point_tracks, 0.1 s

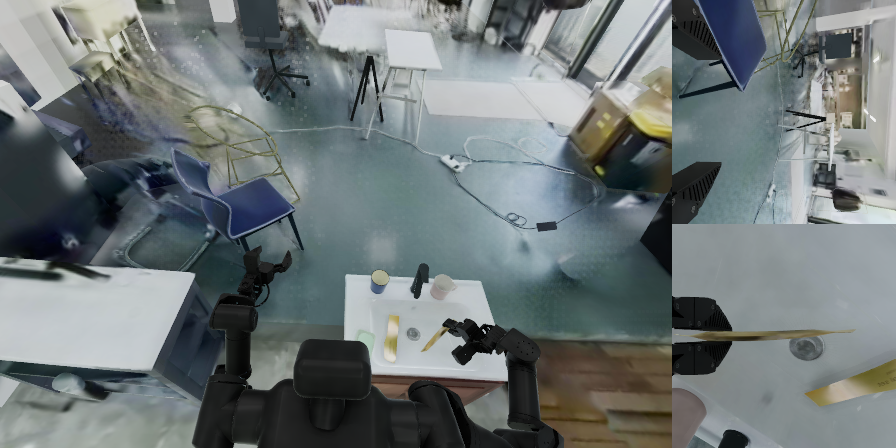R 465 426 1211, -20 18 96, -56 -83 4, 11. L -238 96 1158, 18 -52 83, 98 15 -11, 108. Camera 1152, 3 -67 -75
0: (465.7, 331.1, 1.095)
1: (449.6, 329.3, 1.210)
2: (445.3, 323.0, 1.211)
10: (264.7, 267.6, 1.057)
11: (291.7, 250.7, 1.150)
12: (261.0, 245.5, 1.165)

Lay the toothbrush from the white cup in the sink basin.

0: (460.6, 333.5, 1.126)
1: (444.7, 332.6, 1.239)
2: (442.0, 328.5, 1.241)
